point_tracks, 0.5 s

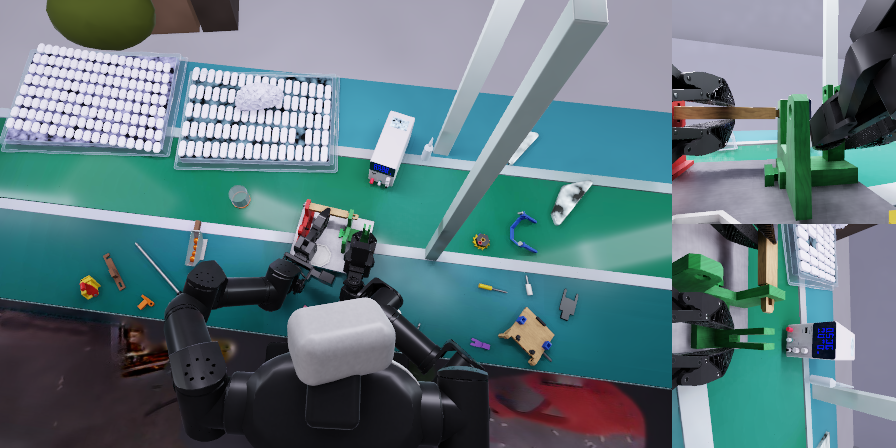R 96 34 1397, 22 -62 76, 97 23 -9, 22. L -26 -37 1384, 49 -82 29, 1 34 94, 16. Camera 1389, 0 -34 -94
0: (359.2, 259.8, 1.306)
1: (359.4, 233.0, 1.399)
2: (372.1, 236.1, 1.395)
10: (308.6, 243.7, 1.349)
11: (327.9, 214.3, 1.401)
12: (327.6, 210.2, 1.367)

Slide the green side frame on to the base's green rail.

0: (356.7, 259.5, 1.306)
1: (360.2, 233.5, 1.398)
2: (366.3, 234.9, 1.396)
10: (308.6, 243.7, 1.349)
11: (327.9, 213.4, 1.393)
12: (327.7, 211.1, 1.374)
